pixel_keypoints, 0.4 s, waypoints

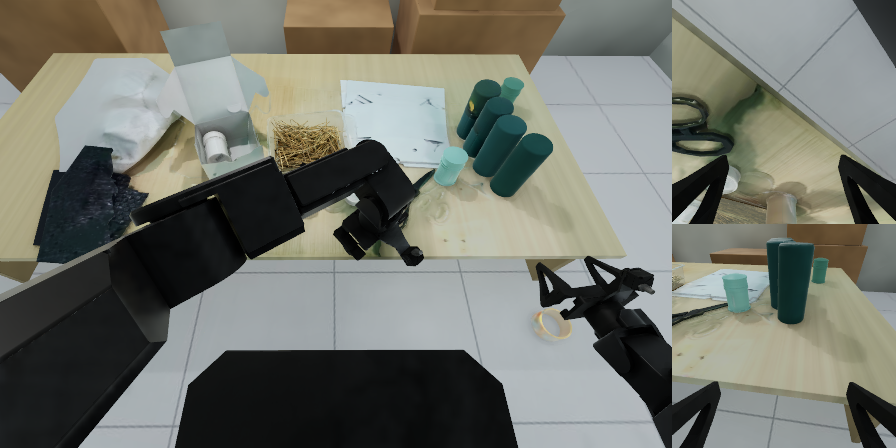R 445 81 577, -14 -72 68, 99 -12 8, 99. L 58 27 604, -11 41 91, -74 58 -35, 85. Base. Camera 612, 1 -50 -86

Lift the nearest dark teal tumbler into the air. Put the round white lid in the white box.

R776650501700568500757555500 L543481499509545498547496501 B521500500
